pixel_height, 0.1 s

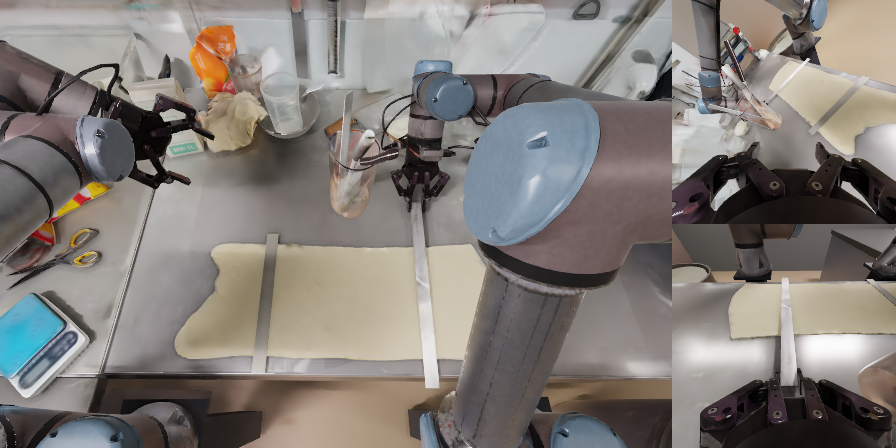R 198 730 423, -1 82 -58, -100 1 2, 28. L -239 501 385, 69 72 5, -53 55 -65, 87. Camera 753, 1 89 46, 100 -1 0

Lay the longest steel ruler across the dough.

R415208020499500500518 L201160251500500500501
